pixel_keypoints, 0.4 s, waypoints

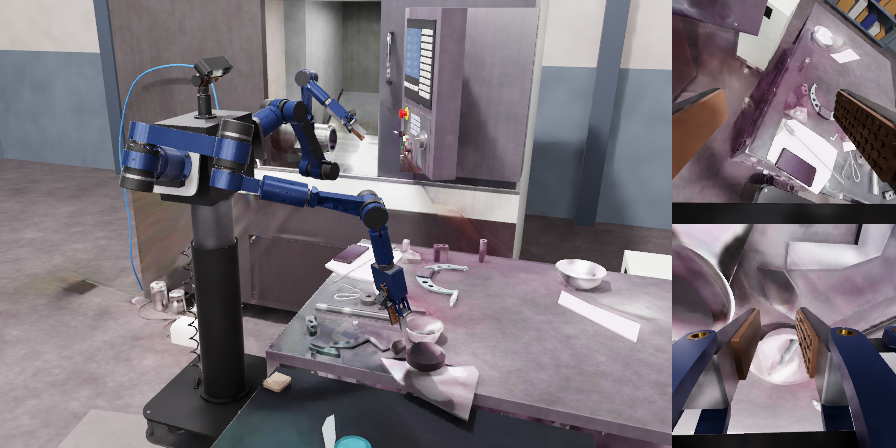R 166 260 1569, 22 85 47, -59 -27 76, 27. L 107 -333 2261, 72 69 -5, -1 -6 -100, 75. Camera 866, 0 -94 -34

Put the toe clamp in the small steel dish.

R556623522572687509554667528 L505338500
